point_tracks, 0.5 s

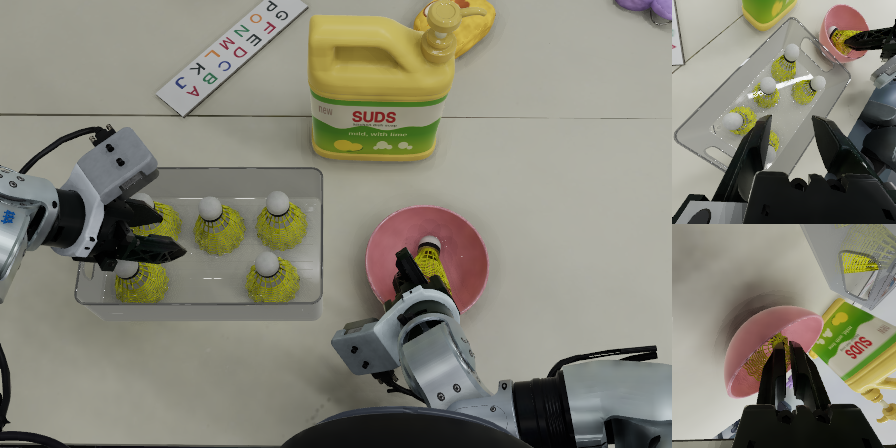R 77 55 725, -6 -34 94, -51 -80 -32, 4. L -167 11 666, 58 14 80, 57 63 -52, 44. Camera 742, 0 -38 -92
0: (429.6, 331.6, 0.612)
1: (413.8, 284.9, 0.729)
2: (402.9, 267.2, 0.721)
10: (52.2, 217.2, 0.569)
11: (179.5, 256.7, 0.649)
12: (150.3, 214.4, 0.683)

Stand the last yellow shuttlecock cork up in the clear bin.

0: (501.2, 336.3, 0.582)
1: (420.2, 274.6, 0.678)
2: (409.7, 266.5, 0.664)
10: (92.7, 215.6, 0.577)
11: (232.8, 252.8, 0.619)
12: (212.2, 216.4, 0.668)
